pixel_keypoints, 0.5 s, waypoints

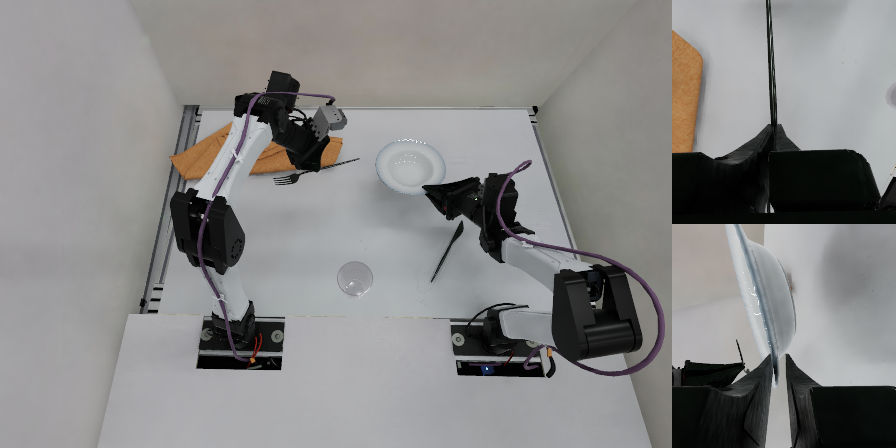R 235 -88 932, -44 -55 71, 17 73 67, 10. L -45 -141 900, 63 21 75, 35 78 -52, 5. Camera 929, -2 -46 -89

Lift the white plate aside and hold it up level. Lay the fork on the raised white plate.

R618490483583445480583454474 L486375462517397480513389474
